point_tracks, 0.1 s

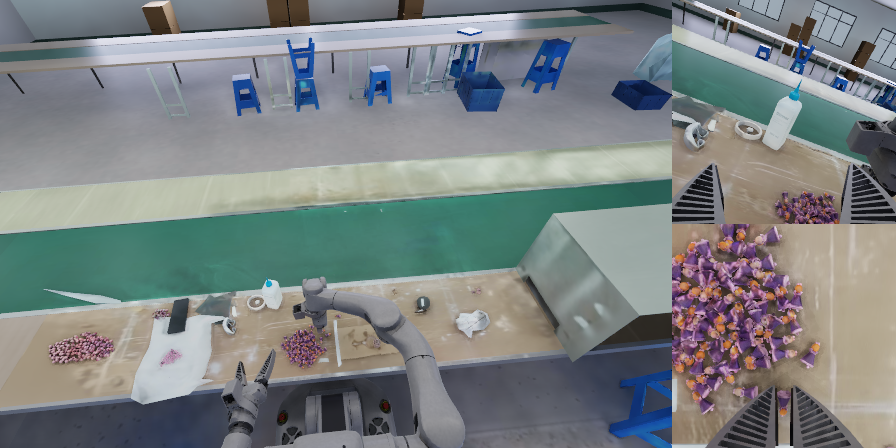R -69 460 1319, 3 70 72, -11 -71 69, 13. L -277 473 1062, -4 -42 91, 91 -39 -14, 119. Camera 1291, -3 -70 -72
0: (318.2, 316.3, 1.232)
1: (320.4, 333.0, 1.307)
2: (319.9, 325.9, 1.330)
10: (249.7, 390.1, 0.953)
11: (274.5, 352.1, 1.052)
12: (240.0, 365.1, 1.071)

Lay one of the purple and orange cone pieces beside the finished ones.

0: (321.8, 306.8, 1.235)
1: (323.4, 321.6, 1.318)
2: (322.7, 317.3, 1.331)
10: (249.7, 390.1, 0.953)
11: (274.6, 352.1, 1.052)
12: (239.9, 365.1, 1.071)
